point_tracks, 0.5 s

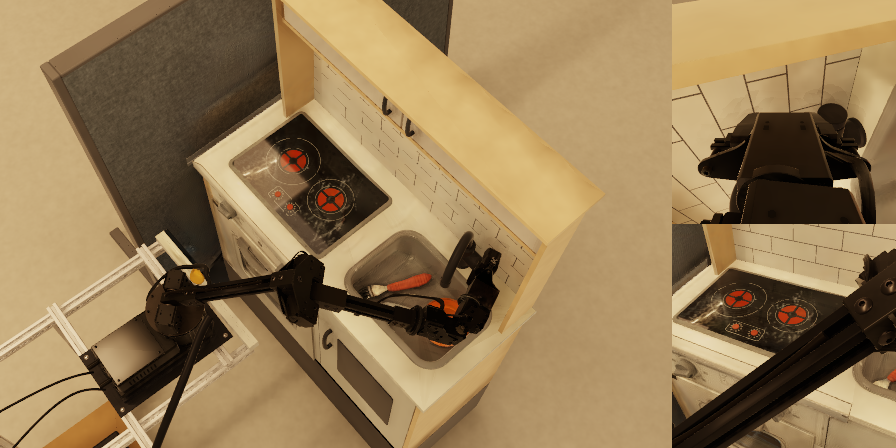R 261 67 1430, 45 -66 61, -26 55 79, 39. Camera 1390, 0 -46 -89
0: (463.3, 313.5, 1.357)
1: (495.6, 253.9, 1.406)
2: (481.5, 271.7, 1.453)

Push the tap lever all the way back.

0: (458.6, 325.9, 1.339)
1: (490.5, 266.5, 1.393)
2: (477.7, 282.8, 1.435)
